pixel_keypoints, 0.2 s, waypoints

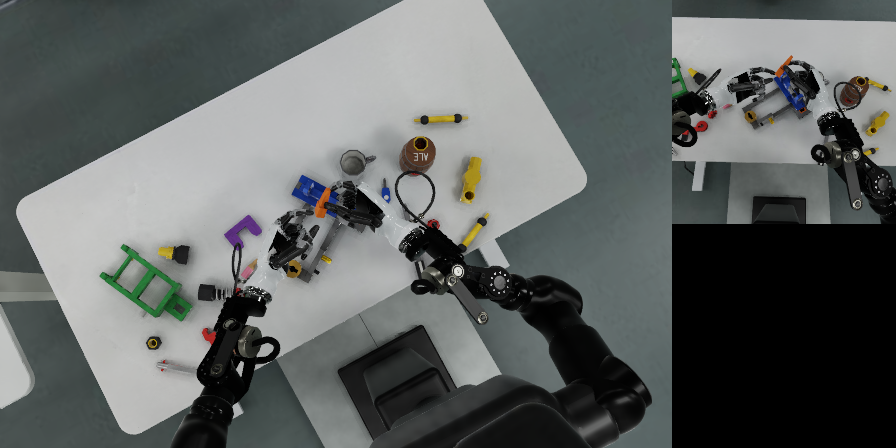R -22 -43 1130, -80 -31 -51, -12 -76 64, 13, tips -66 138 177, -68 168 194, -65 125 143, -84 131 131, -103 137 120. L -43 -7 1152, 68 -66 -33, -27 -64 72, 33, tips 39 111 195, 41 177 210, 45 124 155, 66 127 146, 87 134 139. Camera 1395, 0 -11 -99

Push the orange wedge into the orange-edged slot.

R538495500489471504487459496i500500500 L439551495476474500484503495t500501500i500500500
